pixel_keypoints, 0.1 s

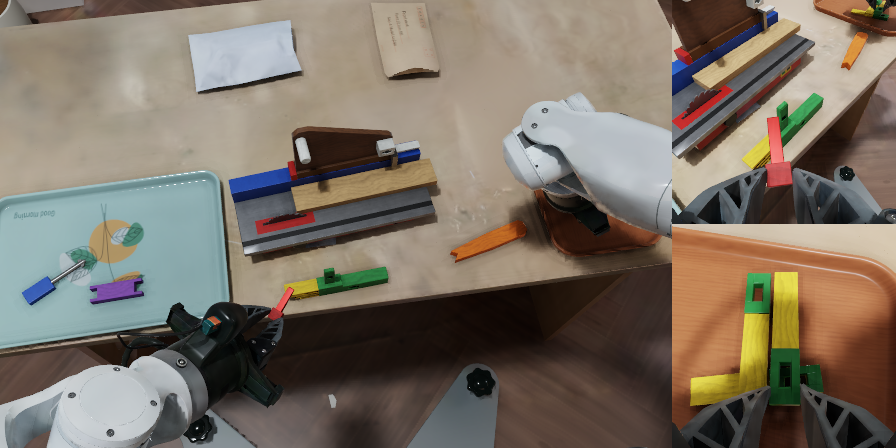R 356 -29 895, 47 23 85, 34 85 -41, 17. L -79 113 713, 48 -25 84, 78 56 -28, 15. Camera 824, 0 -43 -90

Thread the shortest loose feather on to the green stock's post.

R723413491740441482746459490 L365714500439652503427636497
